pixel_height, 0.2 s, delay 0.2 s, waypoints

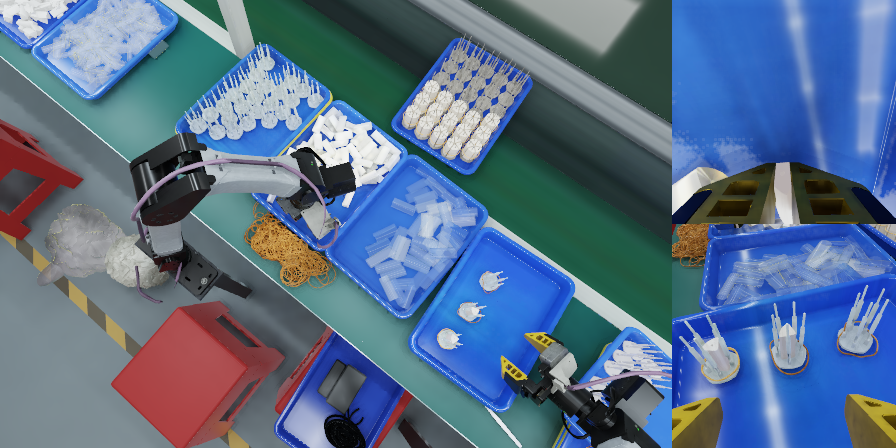R 352 825 -26, -57 43 70, 78 1 63, 62. L -86 931 311, -14 97 19, -77 1 -63, 6. Camera 947, 0 96 26, 100 0 0

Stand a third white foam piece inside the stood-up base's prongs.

R518350122499501500501 L298196084493498482498
